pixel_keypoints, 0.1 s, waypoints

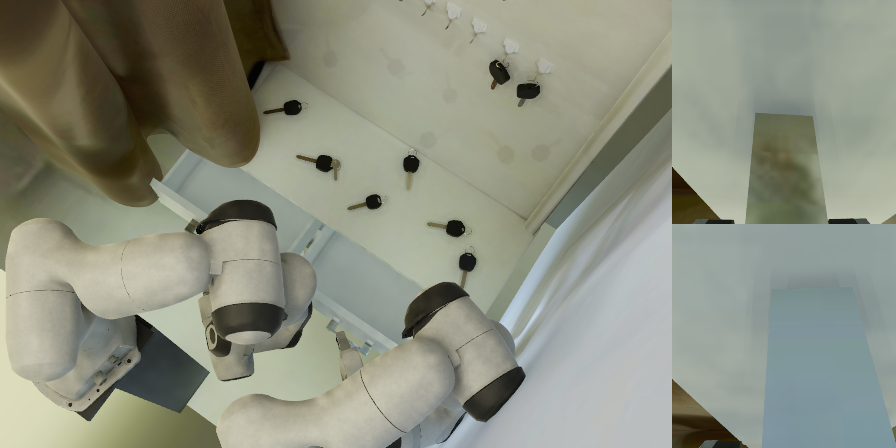R 11 234 1702, -33 -90 27, 0 29 96, 37. L -269 46 1758, -25 -93 28, 0 29 96, 38. Camera 1781, 0 -29 -96

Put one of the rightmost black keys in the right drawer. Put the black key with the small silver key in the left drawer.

R520759499500672501500678497 L380620495370544497365532494
